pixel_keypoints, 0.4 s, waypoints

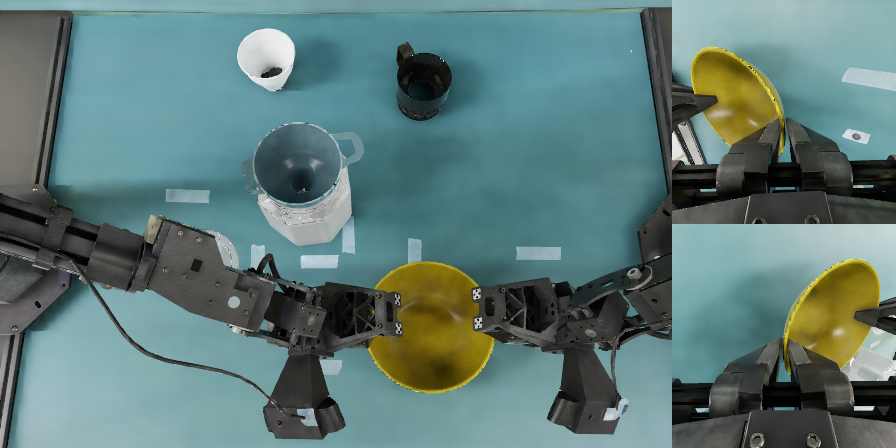R 174 117 693, -50 26 83, -87 -19 -46, 3. L 40 122 695, 56 25 79, -83 18 53, 2. Camera 779, -4 -28 -96

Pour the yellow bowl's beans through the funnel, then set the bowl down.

R724633538650655532638653535 L474643540527661533539660537
